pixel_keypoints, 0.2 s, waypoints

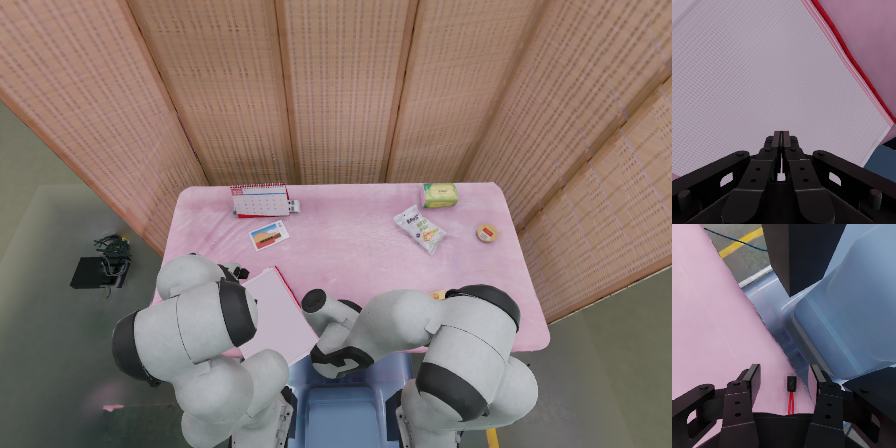R 20 389 1156, 23 60 76, -53 73 -42, 43. L -279 290 1211, 38 57 73, 90 -3 -44, 1. Camera 1256, 1 -52 -85

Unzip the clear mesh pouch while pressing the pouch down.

R494661506508671504497695504 L394630484419652484416651481
